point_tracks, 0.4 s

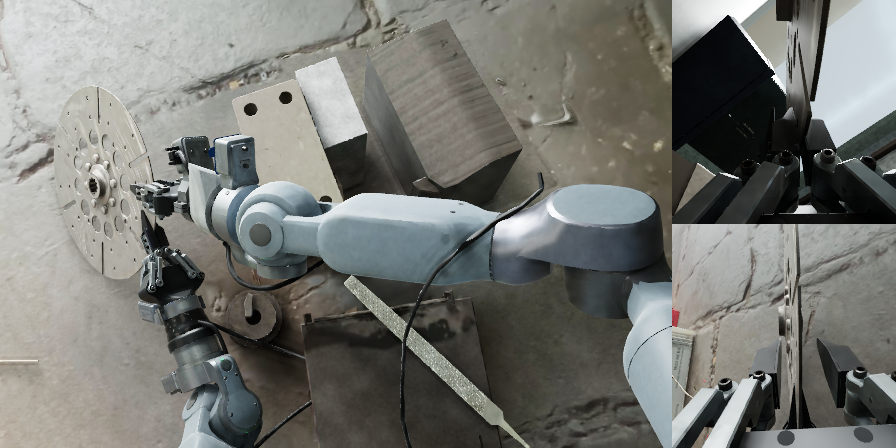R -262 -51 1198, -67 -17 72, 74 -20 64, 28. L -262 -11 1206, -38 -91 16, -74 20 -65, 3. Camera 1331, 0 -26 -97
0: (193.0, 199.6, 1.112)
1: (128.4, 189.7, 1.183)
2: (159.5, 183.5, 1.214)
10: (176.3, 296.9, 1.188)
11: (138.3, 217.7, 1.199)
12: (152.9, 214.6, 1.214)

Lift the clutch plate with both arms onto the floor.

0: (190.4, 201.0, 1.111)
1: (121.6, 191.7, 1.177)
2: (160.1, 184.1, 1.216)
10: (175.6, 297.7, 1.187)
11: (137.9, 218.7, 1.200)
12: (150.7, 215.8, 1.213)
